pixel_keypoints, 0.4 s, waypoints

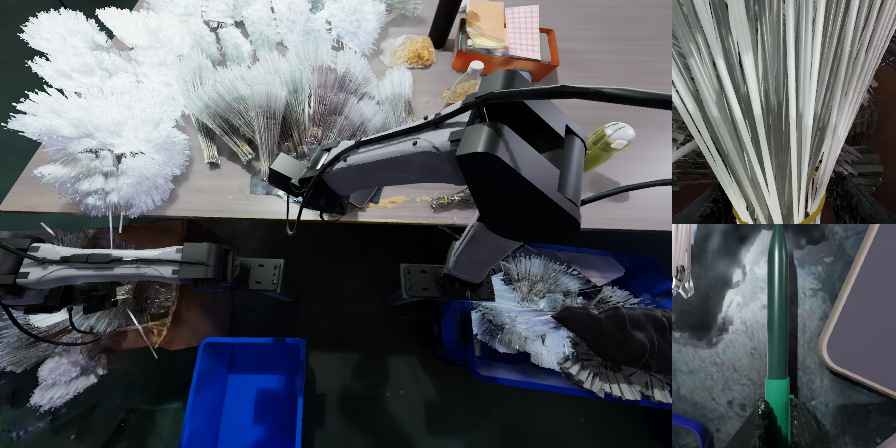R -14 -63 596, 7 -4 100, 98 19 -6, 12. L -710 224 737, -21 25 95, -24 -95 20, 47. Camera 553, -2 -38 -92

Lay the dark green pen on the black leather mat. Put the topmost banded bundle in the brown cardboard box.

R489459500491463499499465500 L249606500277597492277609504
